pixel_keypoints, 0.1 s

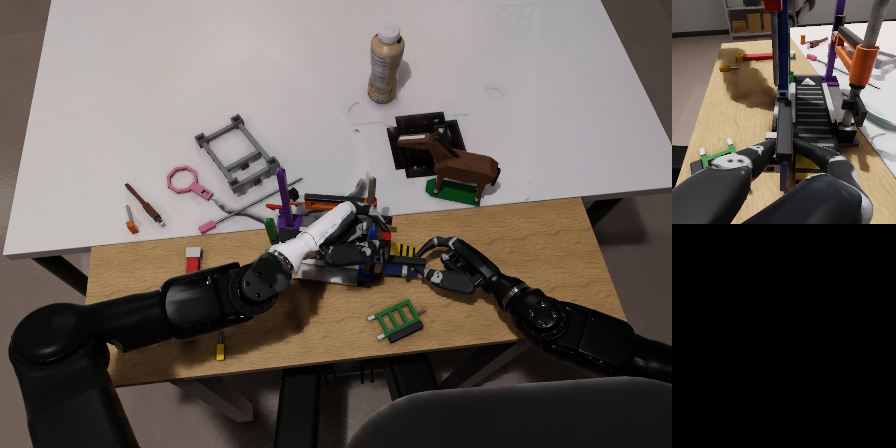R 133 65 849, -94 10 32, 7 -88 46, 12, tips -1 98 169, -1 134 177, -14 100 120, -32 100 120, -50 102 118. L 76 19 754, 96 22 17, 13 -89 43, 10, tips -1 105 161, -4 136 172, 7 102 116, 26 106 115, 44 111 111. Camera 872, 0 -45 -90

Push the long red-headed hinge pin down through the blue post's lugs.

R654550500579566503579550497t500500500r500500500 L473496511552511508551530514i500500500
